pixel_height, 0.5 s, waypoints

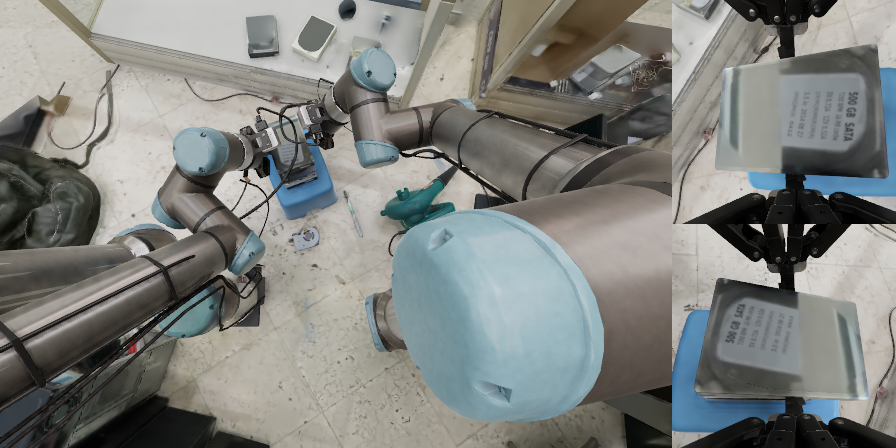R -71 684 357, -46 89 8, -35 -26 90, 0. L -191 685 306, 10 91 39, 34 34 -88, 1. Camera 838, 0 99 16, 100 0 0

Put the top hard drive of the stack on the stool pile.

R310144126500499502501 L270159127501500499499
